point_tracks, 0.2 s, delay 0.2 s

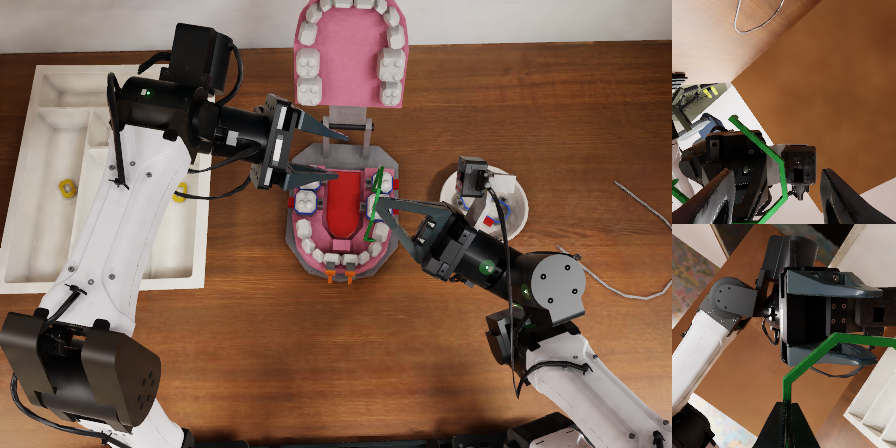R 56 -18 623, -88 -47 -9, 3 -25 97, 3. L -2 -82 663, 93 16 35, 26 -93 -26, 44. Camera 906, 1 -36 -93
0: (477.6, 256.9, 0.634)
1: (386.6, 209.9, 0.612)
2: (385.5, 205.5, 0.634)
10: (235.0, 134.1, 0.622)
11: (341.0, 129.5, 0.655)
12: (327.4, 180.9, 0.671)

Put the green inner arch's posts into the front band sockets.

0: (477.0, 262.7, 0.637)
1: (386.9, 215.0, 0.616)
2: (385.9, 211.2, 0.636)
10: (245.5, 143.7, 0.615)
11: (352.1, 138.7, 0.648)
12: (339.5, 192.6, 0.658)
